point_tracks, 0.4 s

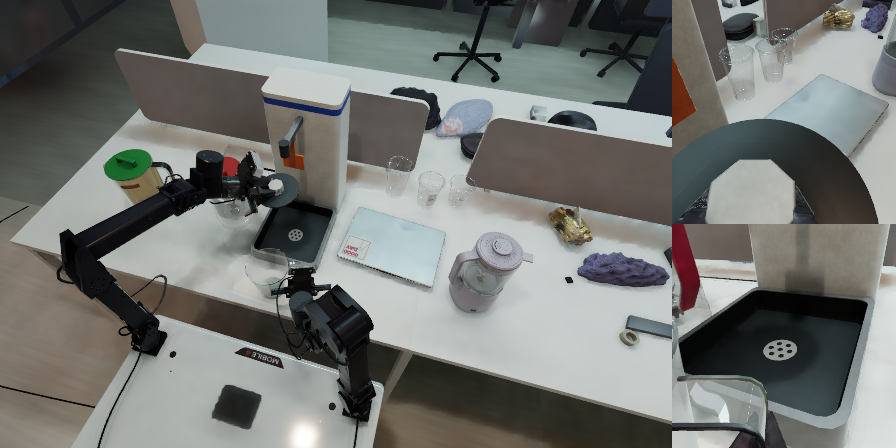R -111 135 1096, -16 -70 70, 98 -5 18, 7. L -166 -100 996, 87 -6 48, 35 77 -54, 38. Camera 1056, 1 -60 -80
0: (302.9, 303.0, 1.012)
1: (294.4, 269.3, 1.094)
2: (303.3, 268.7, 1.099)
10: (230.1, 187.8, 0.938)
11: (277.7, 194.9, 0.980)
12: (272.1, 179.7, 1.011)

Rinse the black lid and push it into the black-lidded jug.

0: (302.8, 303.0, 1.012)
1: (295.5, 269.3, 1.094)
2: (302.2, 268.8, 1.098)
10: (225.9, 212.1, 0.934)
11: (270.8, 215.6, 0.995)
12: (268.8, 210.3, 1.006)
